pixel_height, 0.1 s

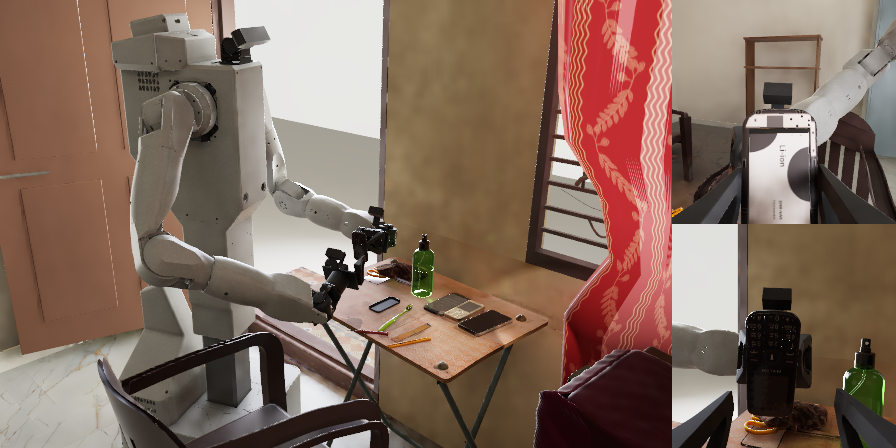R 50 712 1664, 44 -35 83, 88 -1 -47, 62. L 75 693 1734, -44 -24 -86, -89 -2 46, 45. Camera 889, 0 34 94, 100 0 0

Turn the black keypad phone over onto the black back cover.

R353256176501499500499 L362239207490500503489
